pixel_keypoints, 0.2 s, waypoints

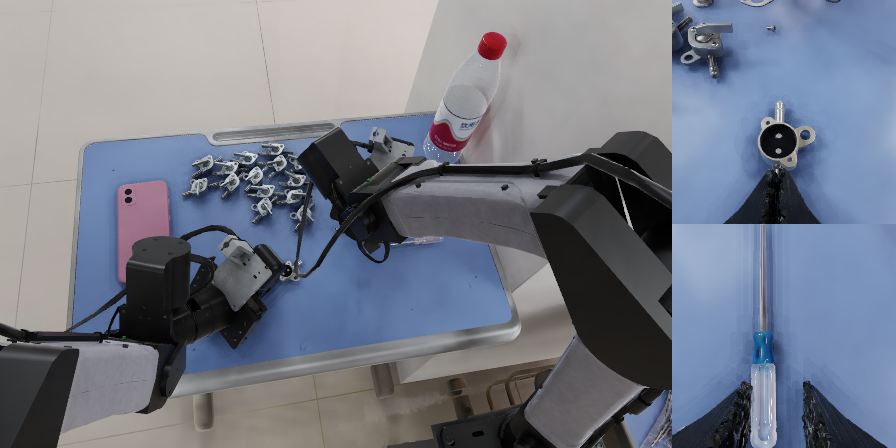R 62 -34 718, 16 -13 98, 95 31 -11, 27. L -91 80 647, 58 -20 79, 65 70 -30, 4. Camera 634, 9 -45 -89

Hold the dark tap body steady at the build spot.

R532477508521456507553471508 L363633500438595501430580499
